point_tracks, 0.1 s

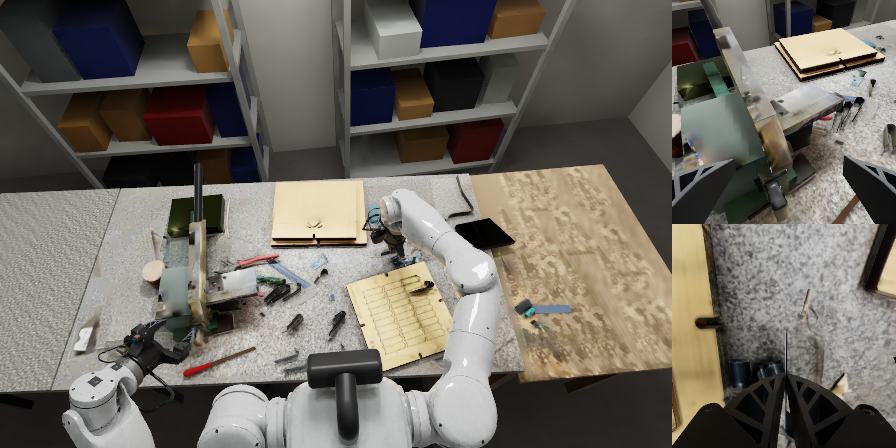R 195 87 1312, 3 55 84, -26 -80 53, 2. L -410 270 1000, 26 -33 91, 95 28 -17, 90. Camera 1204, -3 -55 -83
0: (397.4, 230.9, 1.212)
1: (394.8, 252.5, 1.307)
2: (392.6, 247.1, 1.318)
10: (143.8, 358.6, 0.891)
11: (195.6, 335.6, 0.991)
12: (158.2, 321.9, 1.009)

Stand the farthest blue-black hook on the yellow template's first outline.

0: (397.8, 230.6, 1.210)
1: (395.0, 252.2, 1.305)
2: (393.0, 247.2, 1.315)
